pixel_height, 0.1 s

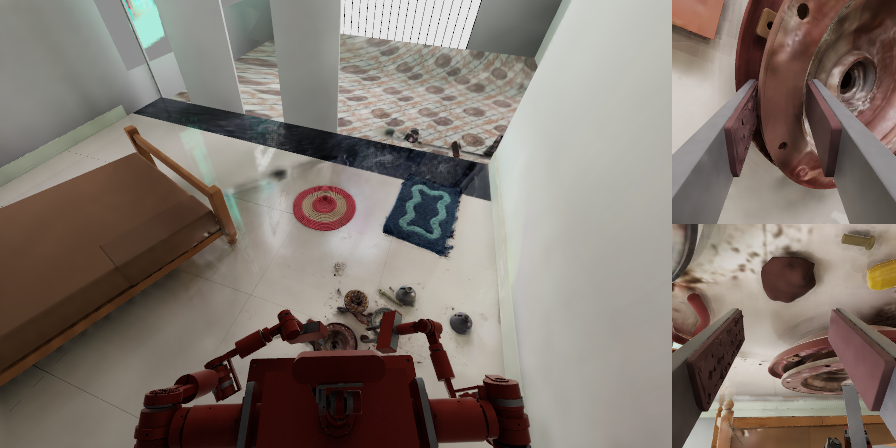R 169 1278 499, -61 77 18, -29 -1 -96, 50. L -48 1273 458, 38 92 1, 92 -38 3, 27. Camera 1324, 2 74 68, 100 -2 0

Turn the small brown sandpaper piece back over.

R367334055496499483499 L318344051500500500473
